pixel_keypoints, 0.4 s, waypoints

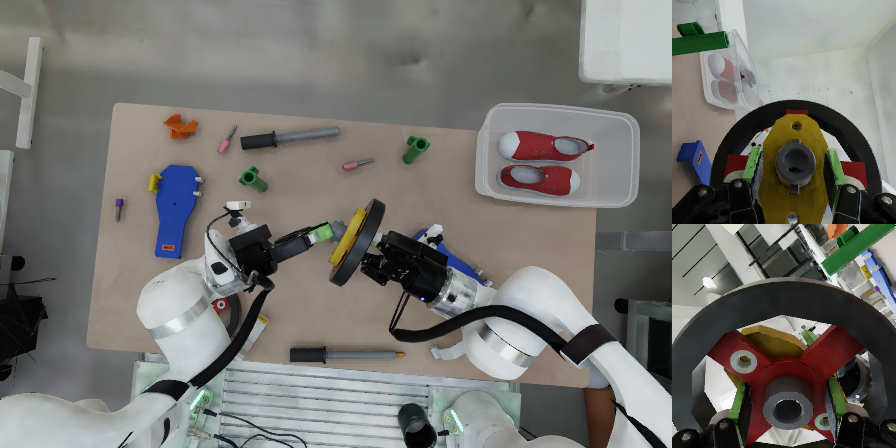R 36 32 610, -88 -48 -3, -31 52 80, 59. L -16 10 612, 92 -38 -8, -4 13 -99, 49. Camera 819, 0 -5 -100

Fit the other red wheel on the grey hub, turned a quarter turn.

R577574500524519527517534474 L411558502467528482473516519
